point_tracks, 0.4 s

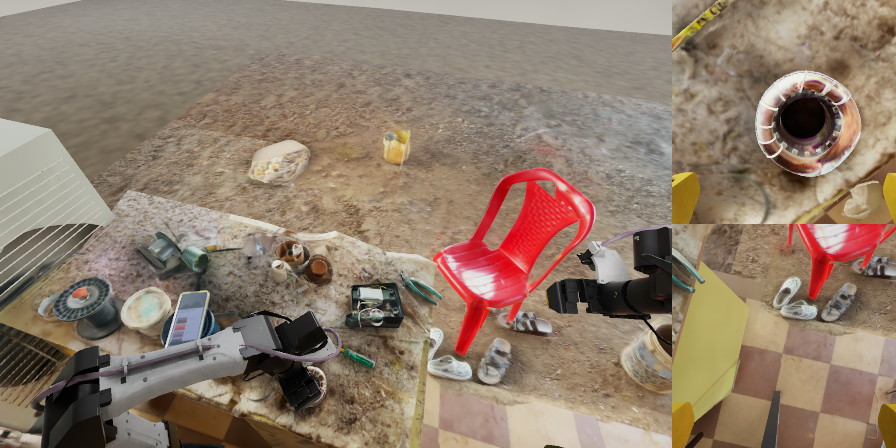R 503 158 627, 2 29 96, 100 4 -3, 94. L -83 342 700, 18 59 79, 50 63 -59, 94. Camera 851, 2 -70 -71
0: (632.5, 297.1, 0.512)
1: (551.0, 299.0, 0.628)
2: (607.4, 301.8, 0.625)
10: (283.6, 359.7, 0.606)
11: (311.2, 395.9, 0.667)
12: (289.8, 350.4, 0.734)

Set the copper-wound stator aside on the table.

10: (288.6, 362.7, 0.608)
11: (314.8, 400.5, 0.666)
12: (295.1, 353.7, 0.736)
